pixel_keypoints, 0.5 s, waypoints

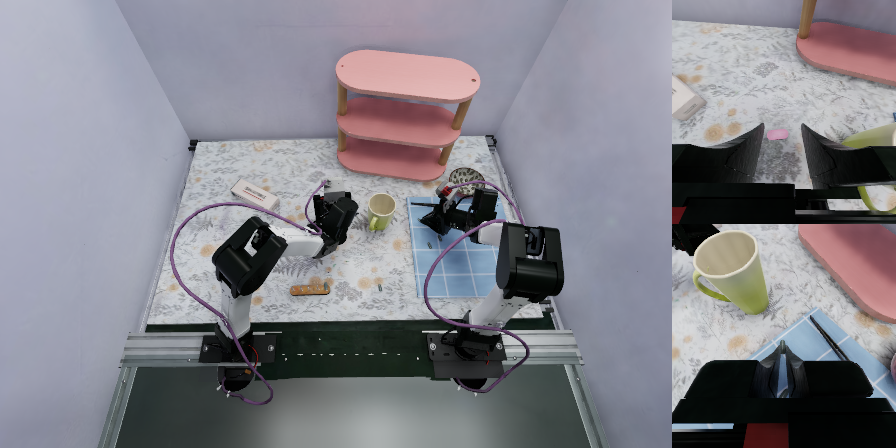R 276 -16 1049, -73 -26 63, 62 -64 46, 7. L -11 -58 1061, -7 -63 77, 100 -9 2, 58. Camera 949, -1 -51 -86

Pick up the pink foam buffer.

R625507500587495502589490497 L501515522507477524480484516
